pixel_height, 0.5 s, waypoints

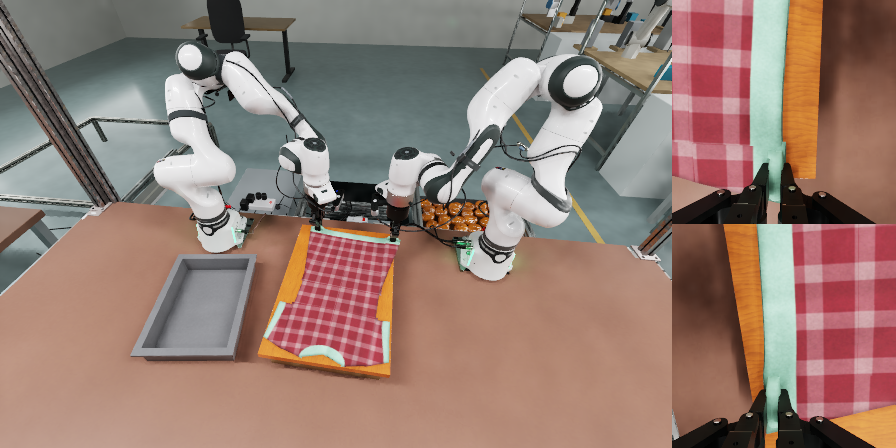R -67 823 868, -1 100 0, -26 0 -96, 12. L 211 824 809, 0 100 0, 16 0 99, 12. Camera 937, 0 68 73, 100 0 0

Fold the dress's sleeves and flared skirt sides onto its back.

R317224131500498500489 L394235131500502500488
